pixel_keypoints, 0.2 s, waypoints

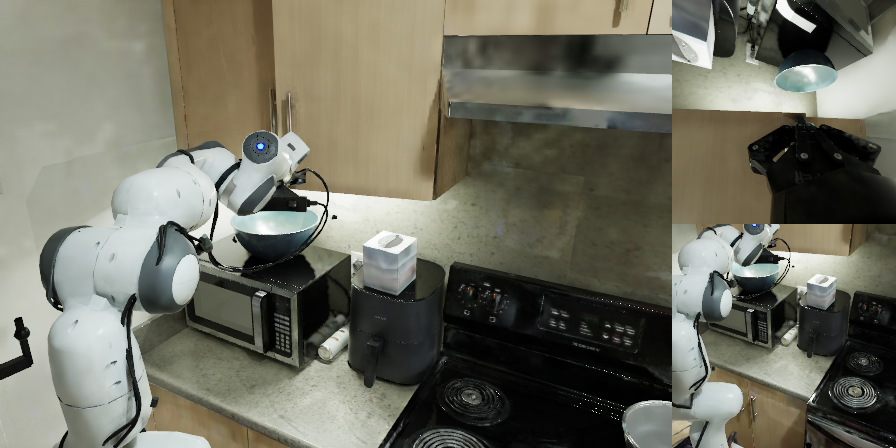R -134 -106 1325, 4 14 99, -100 -1 4, 0. Camera 965, 0 -94 -35

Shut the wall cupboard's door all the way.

R452413538463429535456428535
